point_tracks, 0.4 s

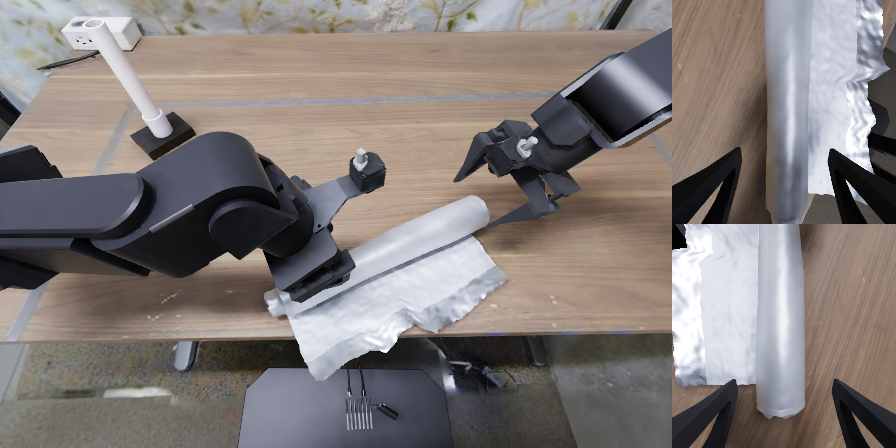R 190 -33 400, -47 50 73, -42 -85 31, 73. L -10 37 358, 40 36 84, 42 74 -52, 67. Base. Camera 412, 0 -51 -86
0: (571.7, 135.1, 0.312)
1: (498.4, 228.9, 0.385)
2: (459.2, 171.5, 0.414)
10: (269.4, 216.0, 0.257)
11: (343.9, 285.4, 0.336)
12: (314.0, 227.5, 0.381)
base: (0.000, 0.000, 0.000)

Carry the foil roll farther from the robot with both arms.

0: (542.4, 157.5, 0.335)
1: (477.8, 240.2, 0.410)
2: (444.2, 188.4, 0.437)
10: (288.0, 229.3, 0.288)
11: (350.6, 289.2, 0.367)
12: (324.2, 239.2, 0.410)
